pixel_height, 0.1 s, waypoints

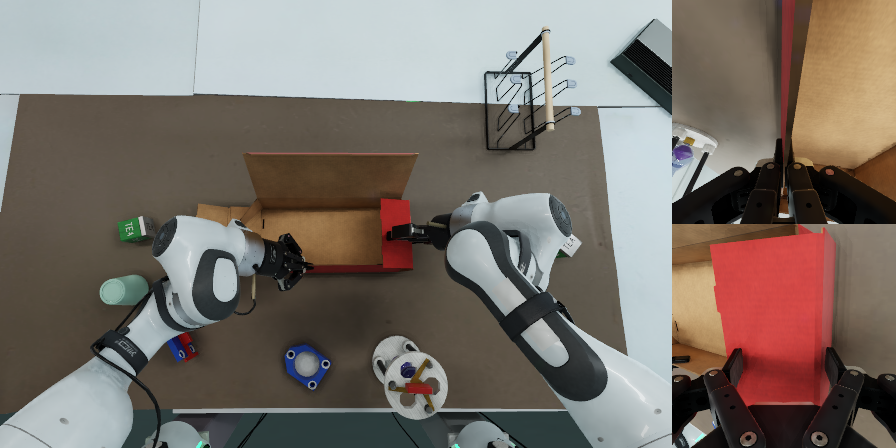R 172 791 84, -54 84 0, 84 54 -6, 74. L -47 807 17, 62 78 -12, -4 18 98, 4. Camera 882, 2 99 15, 100 -2 0

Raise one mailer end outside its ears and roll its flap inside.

R396227079502494506501 L310266075511495496496
